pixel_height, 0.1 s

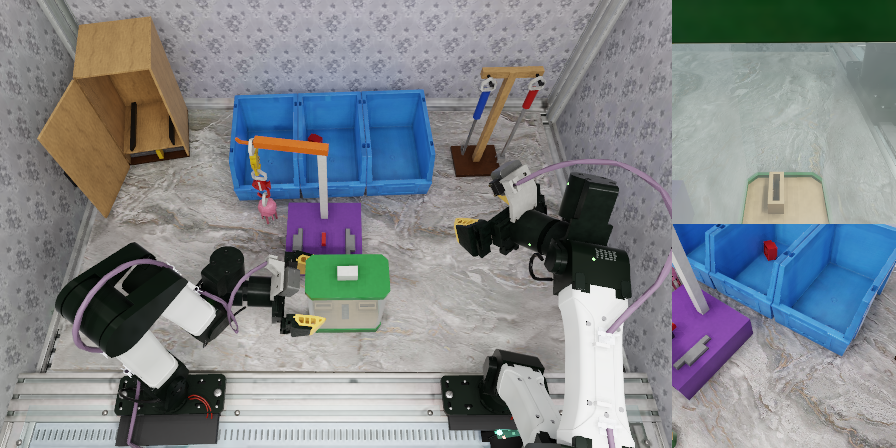R 244 669 408, -51 52 69, 81 0 59, 93. L -30 825 315, 99 12 0, 0 1 -100, 93. Camera 943, 0 87 49, 100 0 0

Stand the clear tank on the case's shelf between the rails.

R482206276502500501501 L320294118500500500501
